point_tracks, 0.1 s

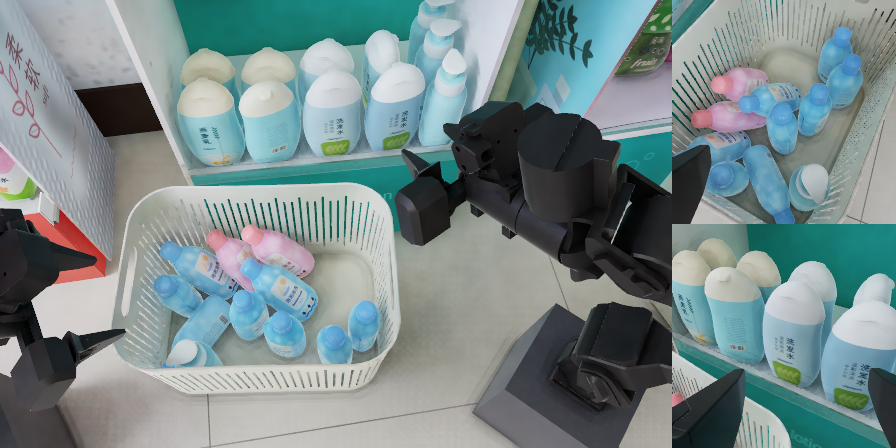R 101 -84 588, -54 -50 68, 81 -52 27, 54. L -241 75 561, 62 1 78, 49 77 -40, 86. Camera 887, 0 -46 -89
0: (517.4, 197.7, 0.506)
1: (404.0, 162.2, 0.578)
2: (457.5, 128.8, 0.598)
10: (-38.2, 310.4, 0.467)
11: (115.3, 342.2, 0.540)
12: (82.1, 256.2, 0.582)

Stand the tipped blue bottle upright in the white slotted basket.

0: (516.8, 199.8, 0.508)
1: (403.6, 164.4, 0.579)
2: (456.9, 130.8, 0.599)
10: (-38.3, 310.5, 0.467)
11: (115.4, 342.5, 0.539)
12: (82.1, 256.1, 0.582)
